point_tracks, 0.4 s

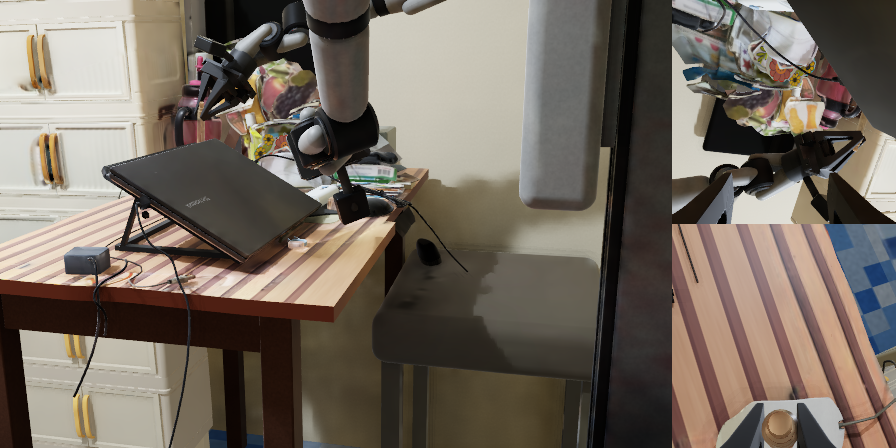R -247 -206 1416, -56 80 -20, -77 -42 49, 13. L -23 -103 1128, -15 4 99, -92 35 -16, 39. Camera 307, -1 -97 -24
0: (240.8, 63.8, 1.440)
1: (208.7, 116.0, 1.408)
2: (196.4, 109.8, 1.424)
10: (332.4, 141.8, 1.009)
11: (301.8, 160.6, 1.123)
12: (338.9, 146.9, 1.132)

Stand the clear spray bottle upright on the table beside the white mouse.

0: (229.5, 99.4, 1.419)
1: (184.3, 144.9, 1.392)
2: (180.9, 142.8, 1.409)
10: (331.6, 141.9, 1.009)
11: (300.7, 160.9, 1.122)
12: (338.1, 147.2, 1.132)
